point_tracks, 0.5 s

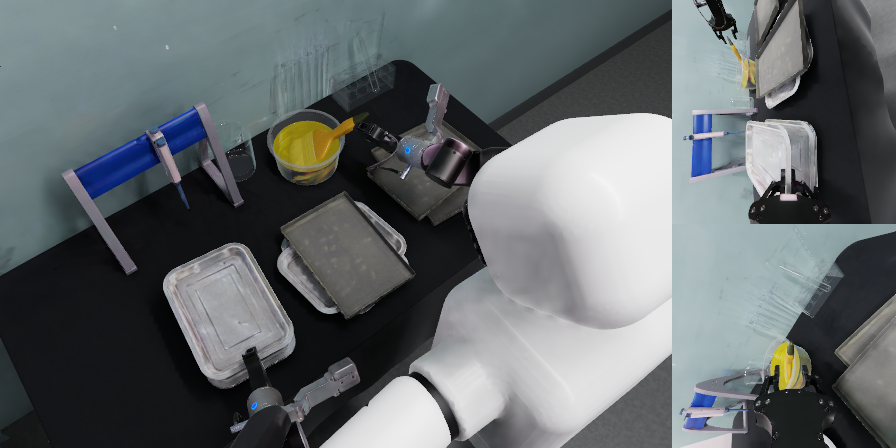R 68 -203 1265, -57 -35 74, 63 40 67, 41. L -152 244 1051, -26 -33 91, 29 87 40, 9. Camera 1103, 0 -54 -84
0: (401.7, 146.3, 1.176)
1: (358.3, 125.7, 1.245)
2: (374.5, 139.5, 1.285)
10: (263.2, 395.2, 0.942)
11: (256.6, 361.9, 1.057)
12: (251.1, 349.9, 1.045)

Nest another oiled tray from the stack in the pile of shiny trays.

0: (403.9, 156.1, 1.163)
1: (358.6, 139.1, 1.236)
2: (377.6, 149.5, 1.275)
10: (258.6, 389.7, 0.966)
11: (256.0, 362.5, 1.083)
12: (251.9, 353.8, 1.077)
